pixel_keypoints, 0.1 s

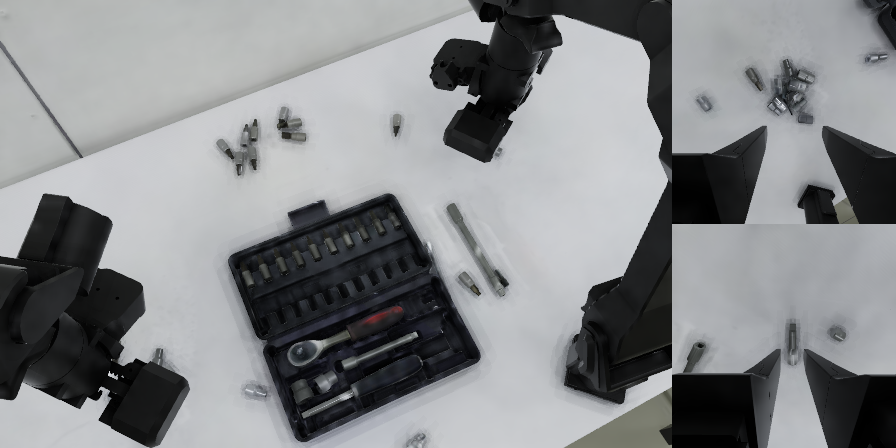R 200 -125 790, 2 46 89, 52 -76 38, 21. L -225 161 590, -1 45 89, 91 37 -18, 50. Camera 703, 0 -43 -90

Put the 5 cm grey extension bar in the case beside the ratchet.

R670273513643379512655350510 L224698500301764501246723499
